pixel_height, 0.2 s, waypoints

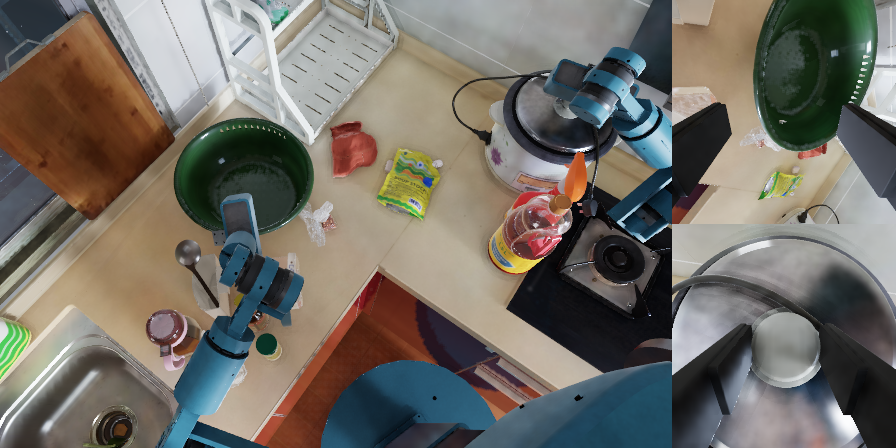R 495 828 622, 22 87 43, 89 -1 -45, 42. L -171 857 349, -12 84 53, -15 -55 82, 71. Camera 1074, 0 92 38, 100 0 0

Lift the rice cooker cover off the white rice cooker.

R574096259501500500458 L248226217500500500501
